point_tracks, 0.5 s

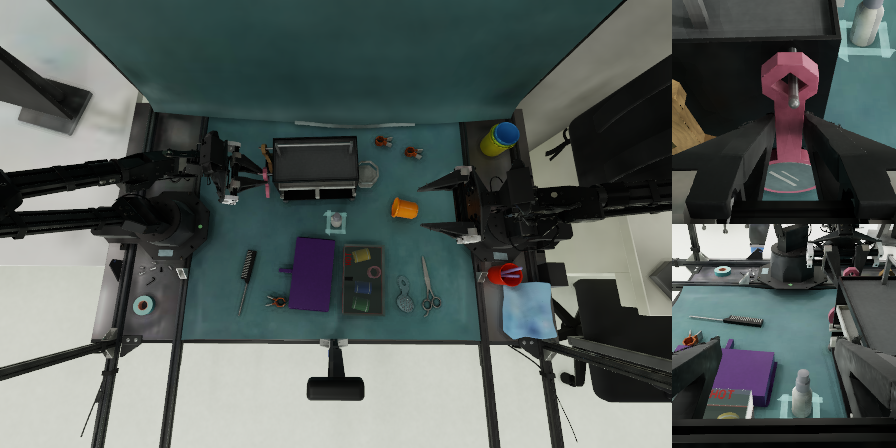R 181 -34 533, -100 4 9, -2 -98 19, 67. L -195 -121 692, 86 7 51, 3 98 -20, 16. Camera 783, 1 -21 -98
0: (486.9, 204.4, 0.523)
1: (426.9, 228.2, 0.525)
2: (423.2, 186.8, 0.542)
10: (211.8, 169.9, 0.631)
11: (261.7, 184.4, 0.688)
12: (262.1, 171.7, 0.695)

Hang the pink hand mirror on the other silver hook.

0: (486.9, 204.4, 0.522)
1: (426.9, 228.2, 0.524)
2: (423.2, 186.8, 0.541)
10: (214.6, 173.5, 0.645)
11: (264.3, 183.7, 0.694)
12: (264.5, 176.6, 0.699)
